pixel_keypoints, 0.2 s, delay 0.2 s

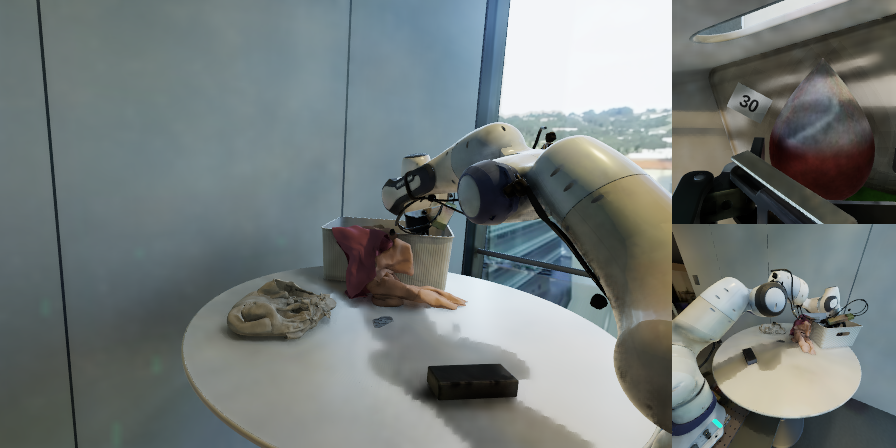R 269 113 1165, 12 90 42, -49 42 -76, 88. Camera 331, 4 -99 -15

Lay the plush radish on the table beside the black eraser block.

R580509509586545510576570511
